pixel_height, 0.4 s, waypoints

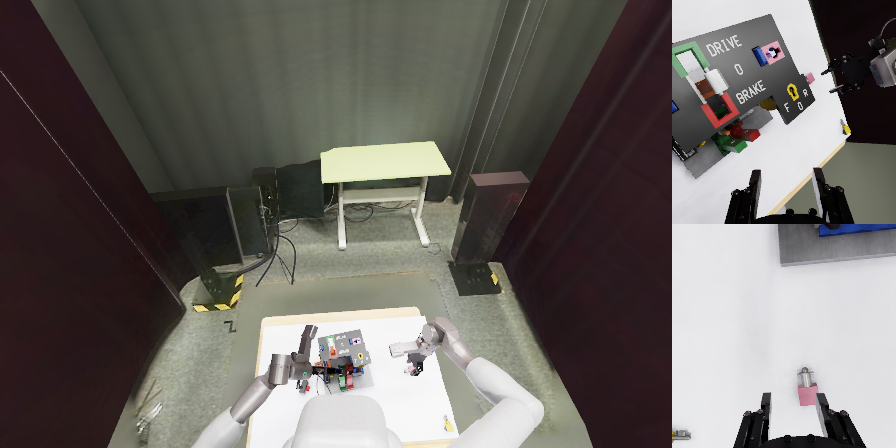R 264 1293 451, -23 96 -12, -12 10 99, 43. L -38 1152 393, 67 71 21, 74 -61 -28, 52. Camera 1386, -2 71 71, 100 3 0

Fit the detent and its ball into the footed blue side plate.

R415363073518477474501 L336371234500500500499
